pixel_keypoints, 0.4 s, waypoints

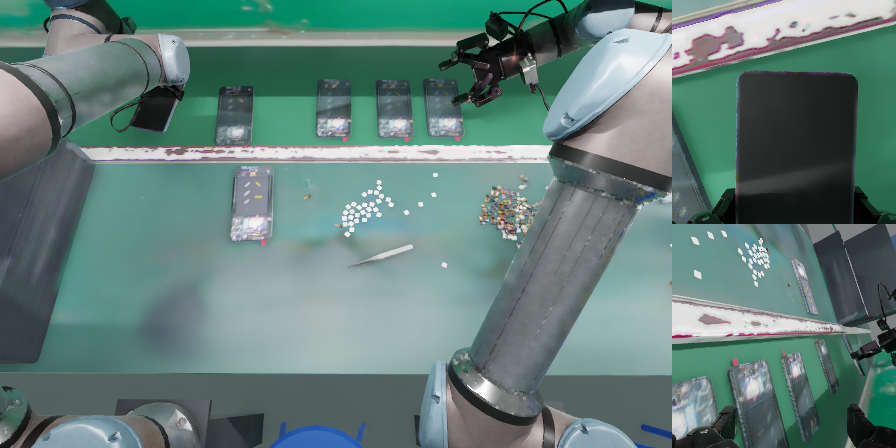R 239 -302 867, -88 29 38, -48 -59 -65, 88. L -402 -303 923, 9 22 97, -97 -20 14, 87. Camera 780, -1 -42 -91

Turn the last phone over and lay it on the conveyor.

R647258506599326497583263506 L306260476322294481356306479
